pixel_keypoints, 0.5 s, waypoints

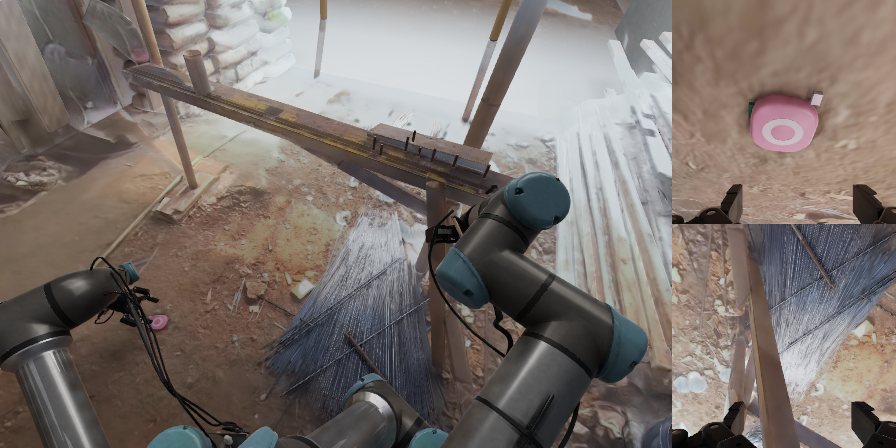R 258 36 723, -1 22 98, -100 0 -1, 87. L -707 343 1288, 67 46 58, -11 -71 69, 88. Camera 1284, 2 -67 -74

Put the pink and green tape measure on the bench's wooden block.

L294633537328630529319667533
